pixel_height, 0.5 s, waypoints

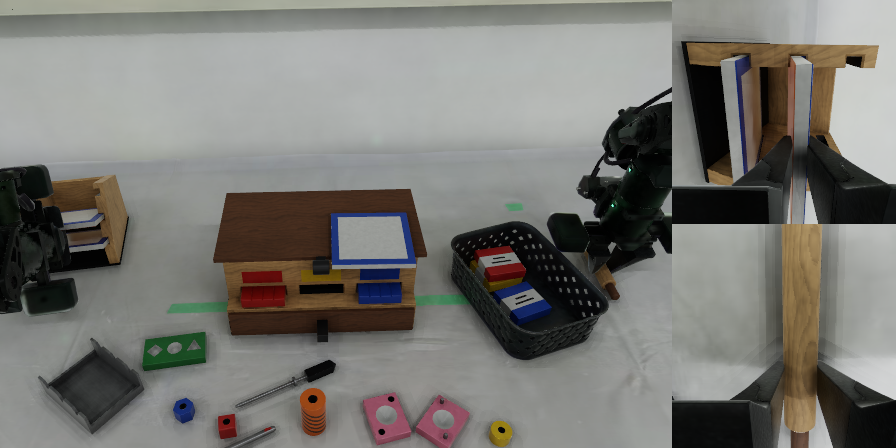R 389 547 582, 0 99 10, 100 0 0, 20. L -382 468 580, -16 42 89, -9 -91 41, 8. Camera 561, 0 62 78, 100 0 0

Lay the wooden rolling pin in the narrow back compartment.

R602268014500500500489 L062224085499500500492
